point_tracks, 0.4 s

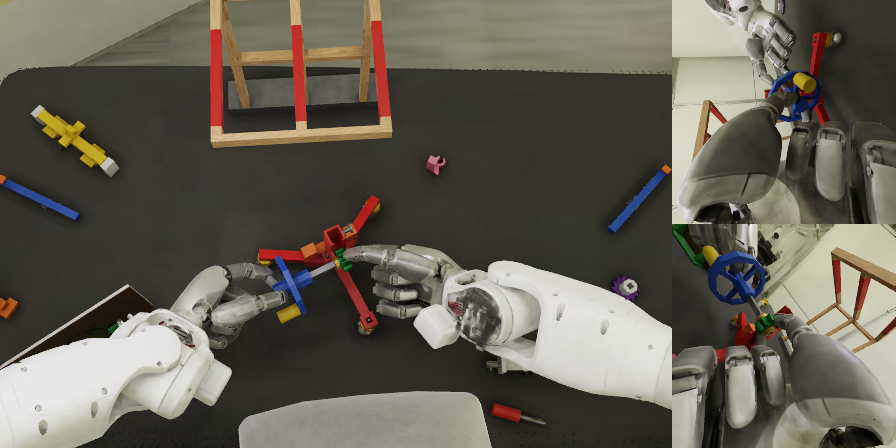R 19 45 925, -99 -14 -2, 5 -18 -98, 26, tips -49 -73 197, -46 -108 197, -28 -73 100, -8 -77 94, 10 -85 84. L -74 90 910, 88 1 47, -45 -29 85, 15, tips -45 82 191, -47 108 191, -28 77 99, -7 79 94, 11 85 83. Camera 1015, 0 -32 -95
0: (436.6, 269.4, 0.928)
1: (348.5, 259.6, 0.948)
2: (350.8, 255.1, 0.902)
3: (-0.049, -0.073, 0.197)
4: (-0.046, -0.108, 0.197)
5: (-0.028, -0.073, 0.100)
6: (-0.008, -0.077, 0.094)
7: (0.010, -0.085, 0.084)
10: (192.4, 294.2, 0.854)
11: (275.5, 286.4, 0.925)
12: (285.4, 296.1, 0.895)
13: (-0.045, 0.082, 0.191)
14: (-0.047, 0.108, 0.191)
15: (-0.028, 0.077, 0.099)
16: (-0.007, 0.079, 0.094)
17: (0.011, 0.085, 0.083)

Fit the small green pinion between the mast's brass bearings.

0: (435.7, 269.7, 0.927)
1: (347.5, 260.2, 0.946)
2: (349.8, 255.9, 0.902)
5: (-0.028, -0.073, 0.099)
10: (194.4, 293.0, 0.853)
11: (279.5, 286.8, 0.918)
12: (285.2, 292.4, 0.901)
14: (-0.047, 0.107, 0.191)
